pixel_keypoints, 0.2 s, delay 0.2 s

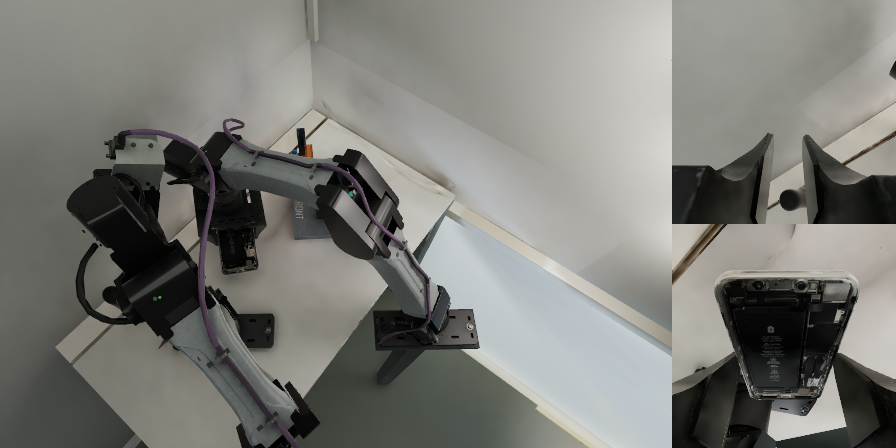R -209 23 835, -13 35 93, 97 -16 19, 75. L -337 -33 613, -55 -56 62, 78 -7 62, 23. Camera 837, 1 -47 -88

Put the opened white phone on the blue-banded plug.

R406455455376477451416462469 L299538500298467502262469498
